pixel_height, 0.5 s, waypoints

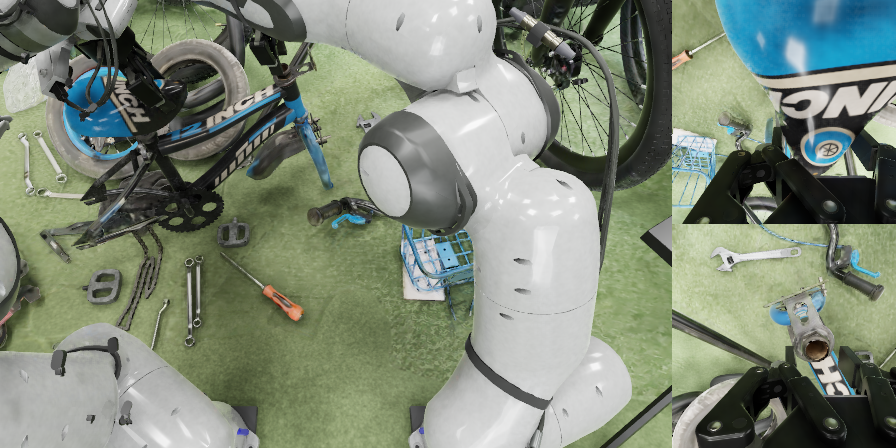R -107 531 713, 18 98 8, -10 9 -99, 48. L -308 537 625, 29 94 18, -41 -5 91, 69. Camera 908, 0 84 54, 100 0 0

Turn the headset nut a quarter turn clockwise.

R282068359499503501501 L163094371500500500459
